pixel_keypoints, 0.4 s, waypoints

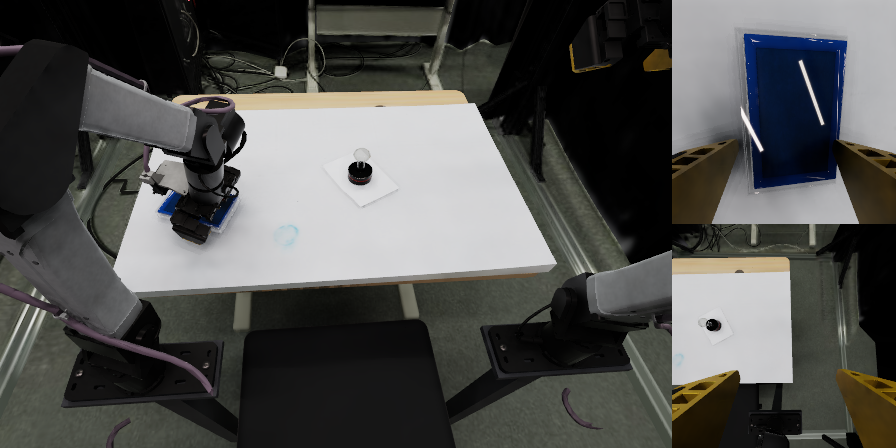R 373 -215 481, -6 11 99, 100 -4 7, 94. L -247 -26 704, -27 38 88, 28 -85 45, 94. Camera 579, 3 -59 -80

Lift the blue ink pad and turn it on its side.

R869160500 L379418525391436520365504512
